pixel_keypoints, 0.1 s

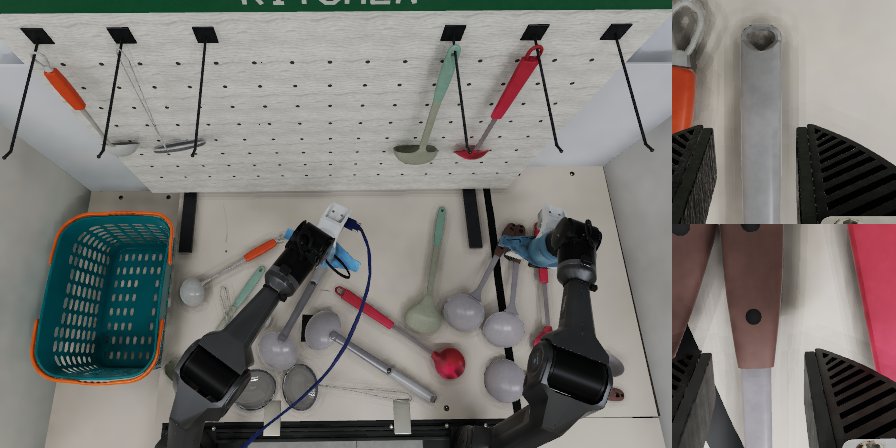R 429 80 1002, 3 23 97, 95 30 -10, 35. L -21 67 983, 9 14 99, 89 43 -14, 30. Camera 1021, 1 -32 -95

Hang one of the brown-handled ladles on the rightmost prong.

R703543520672551517691561518 L486540522500555520483542518
